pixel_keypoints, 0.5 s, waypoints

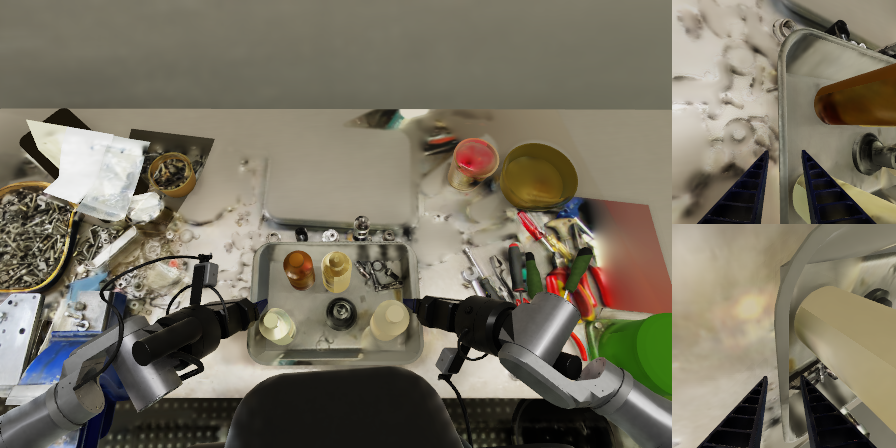R 159 162 829, -46 6 89, -88 -16 -44, 35. L -162 160 827, 42 -17 89, 88 -17 -44, 35. Camera 866, 0 -36 -93

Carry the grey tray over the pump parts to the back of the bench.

R617627503586618501567615505 L383650503432615505413618501
